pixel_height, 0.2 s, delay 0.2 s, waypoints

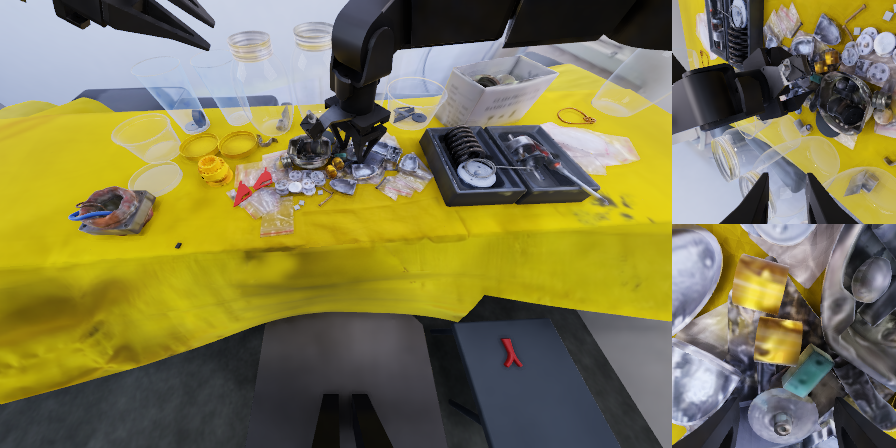R 34 264 328, 0 100 0, -62 0 78, 53. L -148 69 285, 75 64 14, -63 77 -11, 20. Base. Camera 289, 0 87 50, 100 1 0

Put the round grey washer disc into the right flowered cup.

R353154019499501499488 L199028220500500500501 B500500499
